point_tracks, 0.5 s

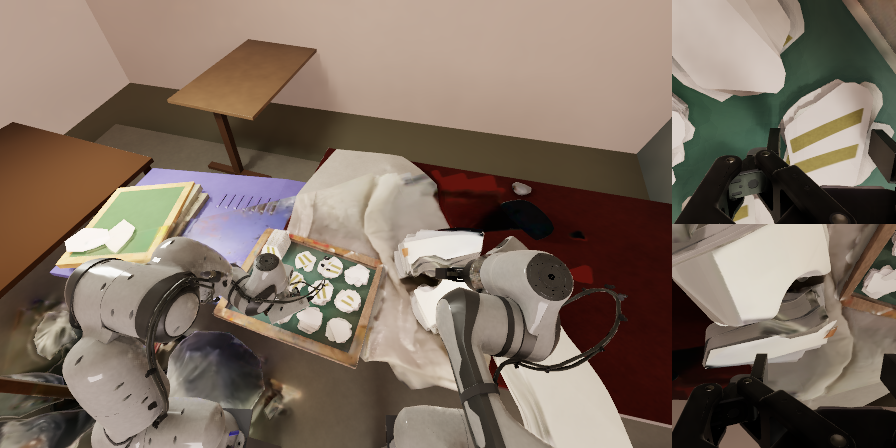R 317 132 780, 0 16 99, -100 -6 1, 89. L -195 320 1127, 1 62 78, -88 37 -29, 73. Camera 1094, -1 -63 -78
0: (479.9, 275.4, 0.662)
1: (479.3, 276.0, 0.780)
2: (437.3, 273.6, 0.781)
10: (279.0, 295.4, 1.034)
11: (272.3, 315.0, 1.114)
12: (295.4, 303.9, 1.141)

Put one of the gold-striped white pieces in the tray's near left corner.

10: (279.2, 295.5, 1.034)
11: (272.4, 315.1, 1.115)
12: (295.5, 303.9, 1.141)
